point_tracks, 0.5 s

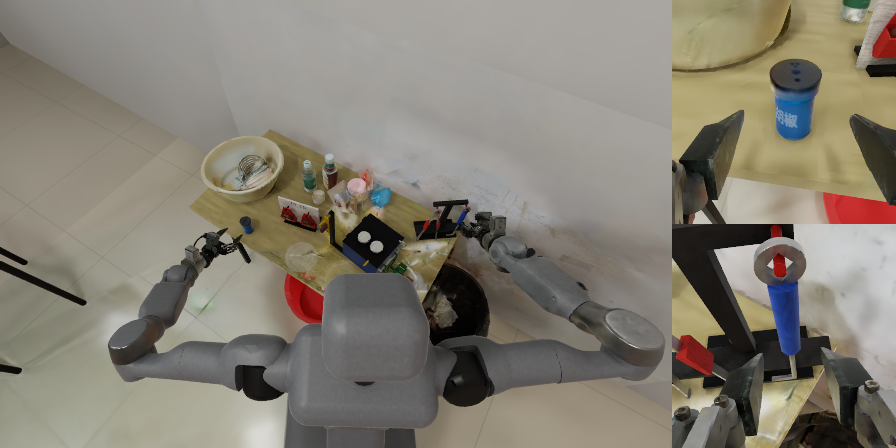R 494 1 1279, -6 -27 96, 100 -7 4, 41. L -419 35 1378, 41 -53 74, 90 38 -23, 70. Camera 1292, -1 -51 -86
0: (480.7, 233.8, 1.164)
1: (458.0, 224.9, 1.278)
2: (473.8, 223.8, 1.280)
10: (213.9, 249.7, 1.289)
11: (243.0, 236.8, 1.367)
12: (224.8, 228.4, 1.388)

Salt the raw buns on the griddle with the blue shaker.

0: (480.8, 233.8, 1.164)
1: (457.9, 224.9, 1.278)
2: (473.9, 223.7, 1.280)
10: (214.4, 249.9, 1.289)
11: (243.5, 237.0, 1.367)
12: (225.2, 228.5, 1.388)
